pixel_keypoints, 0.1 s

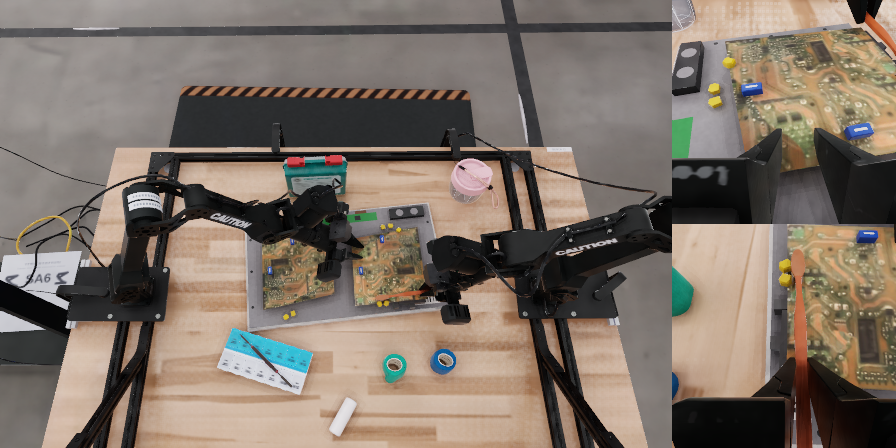R 195 147 994, -54 41 74, -11 -90 42, 8. L 51 63 1050, 80 34 49, -12 90 -42, 22. Camera 1027, -1 -42 -91

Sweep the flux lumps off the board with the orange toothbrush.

R633586480593620483590607480 L479516503520555505522530505
